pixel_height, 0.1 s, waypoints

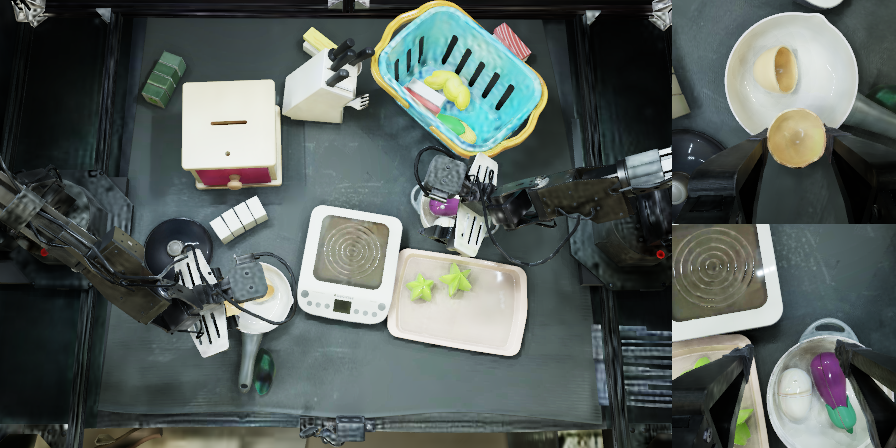R 156 961 272, -58 80 16, 30 3 95, 62. L -160 1000 129, 32 94 11, 33 0 -95, 39. Camera 1055, 1 97 25, 100 -1 0

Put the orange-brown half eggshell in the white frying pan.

R430211094 L239303023500499501493
